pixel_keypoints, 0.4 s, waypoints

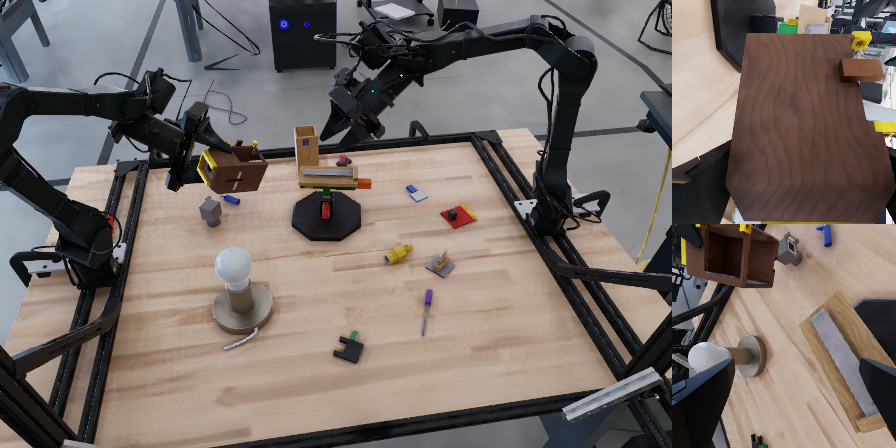R -4 -165 932, -70 67 24, 38 7 92, 79. L -224 -115 915, 90 42 14, 42 -69 -59, 72. Camera 726, 0 -73 -69

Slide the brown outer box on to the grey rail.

R529315513482377495485375507 L329370500390395514383425487
